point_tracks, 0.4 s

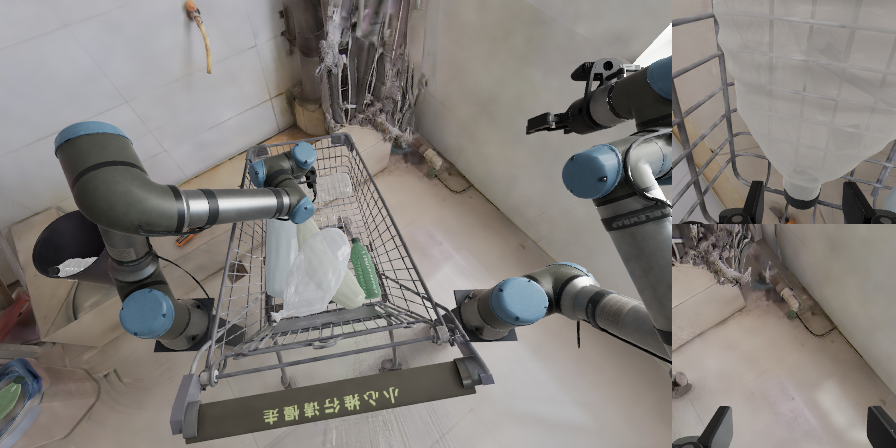R 519 -231 752, 2 -6 100, 100 0 -2, 87. L -217 -116 1148, -39 28 88, 22 95 -21, 55. Camera 1429, -2 -44 -90
0: (584.9, 116.0, 0.633)
1: (524.1, 130.6, 0.753)
2: (568.1, 130.2, 0.751)
10: (286.3, 180.1, 1.043)
11: (280.2, 202.5, 1.140)
12: (276.6, 183.9, 1.156)

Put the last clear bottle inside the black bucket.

0: (584.9, 116.0, 0.633)
1: (524.1, 130.6, 0.753)
2: (568.2, 130.2, 0.751)
10: (284.5, 182.9, 1.063)
11: (278.6, 204.7, 1.160)
12: (275.1, 186.5, 1.176)
